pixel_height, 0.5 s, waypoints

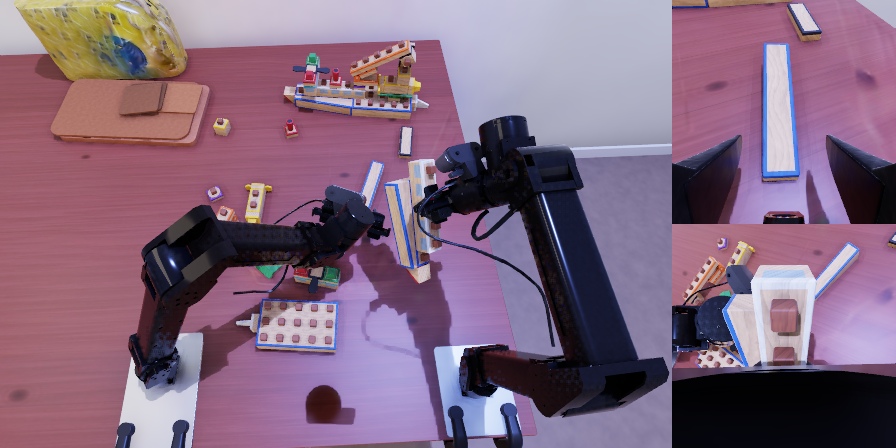R 153 612 358, -51 82 26, 81 36 46, 31. L 52 799 465, 34 56 76, 93 -6 -37, 61. Camera 851, 0 88 47, 100 0 0

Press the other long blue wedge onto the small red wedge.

R425208239500500500469 L364201036509494503501
